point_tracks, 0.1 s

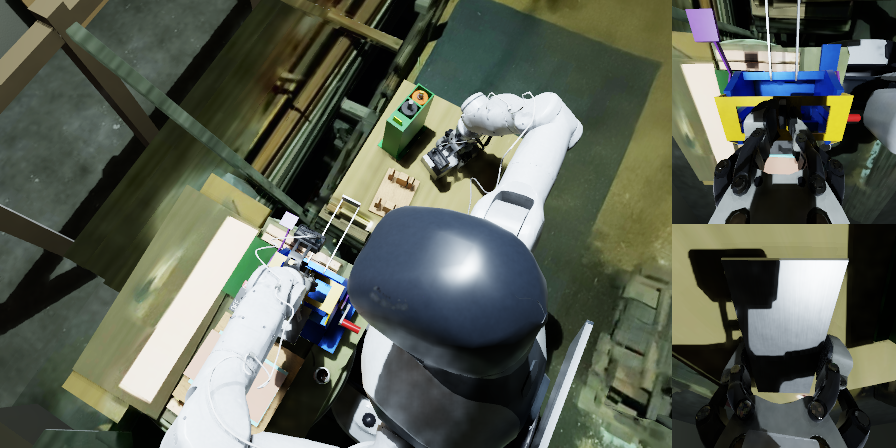R 374 -224 1489, -13 35 93, -55 -81 22, 93. L -76 126 1124, 17 -3 98, 88 45 -14, 11. Camera 1337, 0 -31 -95
0: (464.4, 136.6, 1.378)
1: (460.5, 169.2, 1.477)
2: (439.8, 142.5, 1.502)
10: (292.4, 282.5, 1.006)
11: (310.8, 277.7, 1.122)
12: (300.0, 271.9, 1.126)

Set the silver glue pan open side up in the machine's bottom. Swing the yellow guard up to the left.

0: (466.2, 132.6, 1.355)
1: (458.2, 161.1, 1.459)
2: (444.7, 143.7, 1.475)
10: (287.2, 291.1, 0.995)
11: (306.7, 280.2, 1.110)
12: (299.5, 276.4, 1.113)
